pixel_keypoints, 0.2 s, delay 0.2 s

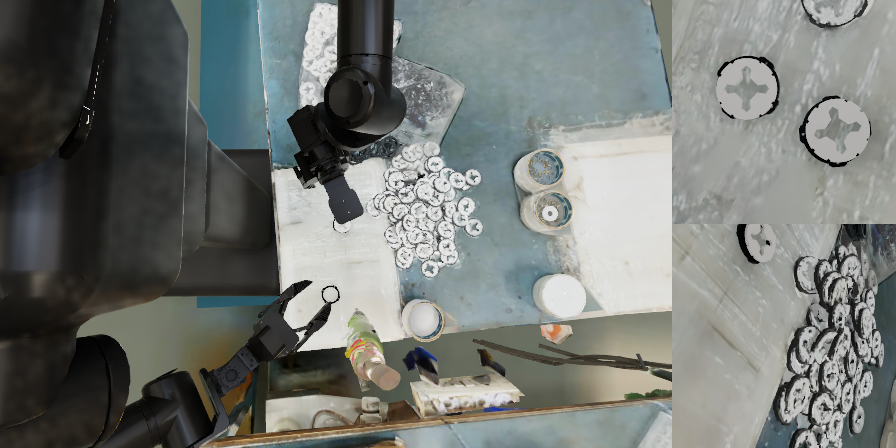R -39 149 781, 64 -53 55, 66 74 -6, 52. L -25 -101 786, 1 9 100, -91 42 -3, 48. Camera 837, 0 -9 -100

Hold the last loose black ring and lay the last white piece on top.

R439678498470596498494640496 L482399507472430506498414506
